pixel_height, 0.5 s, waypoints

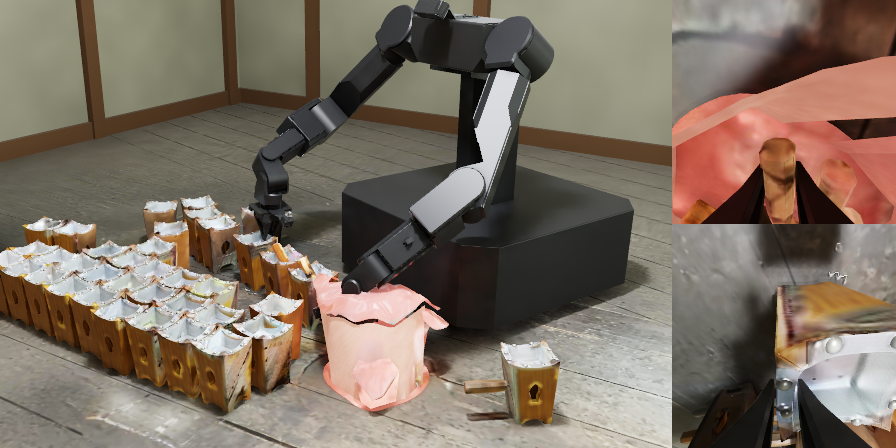R -188 780 2043, -12 99 10, -83 -5 -56, 17. L 41 896 1580, -5 99 -13, 46 14 87, 22. Camera 916, 0 34 94, 100 0 0

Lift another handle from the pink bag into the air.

R270238127501499498538 L354357020500500500478
